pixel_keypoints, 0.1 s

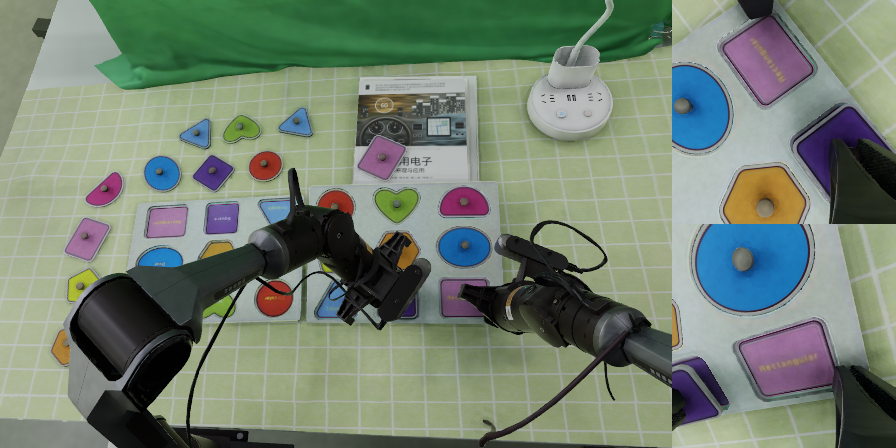R 236 127 812, -4 16 99, 93 36 -3, 5. L 89 107 820, 50 45 74, -60 80 -8, 12. Camera 837, -12 -41 -90

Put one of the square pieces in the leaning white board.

R690632507655631506668640505 L522559513553616512564594511
